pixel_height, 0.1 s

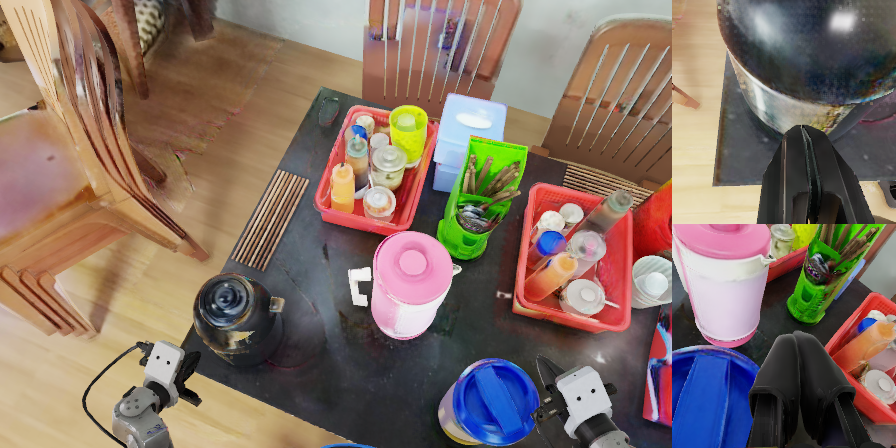R 294 761 148, -32 41 86, 89 -19 42, 0. L -263 944 194, 37 61 71, 90 -5 -43, 0. Camera 1079, -1 90 44, 100 1 0

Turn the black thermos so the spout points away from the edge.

R532364321517488489500 L193351134499502500500
